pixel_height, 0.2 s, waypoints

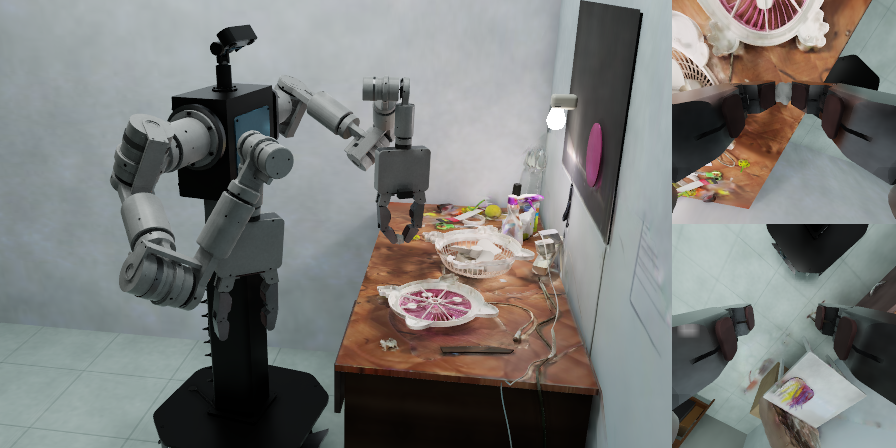R -214 769 1391, -8 99 6, 89 5 45, 101. L 187 726 1844, 0 100 1, -98 0 -20, 21. Camera 862, 0 34 94, 100 0 0

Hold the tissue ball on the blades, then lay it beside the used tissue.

R245328093500500500500 L399240136500500500499
